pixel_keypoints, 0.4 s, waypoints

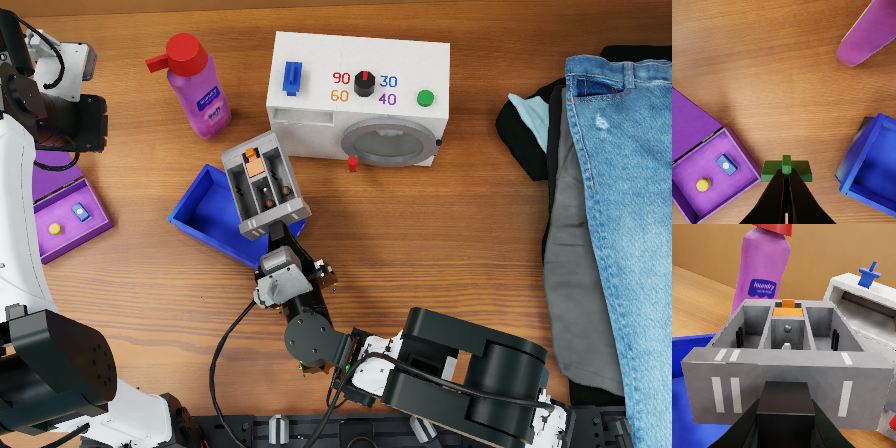R -79 16 803, -33 -88 35, 91 -39 -14, 20. L -325 -127 747, 0 -9 100, 100 5 1, 3. Camera 894, 0 -33 -95

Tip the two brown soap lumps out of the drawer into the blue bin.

R499588507441502498451487503 L208344513265357510250356511
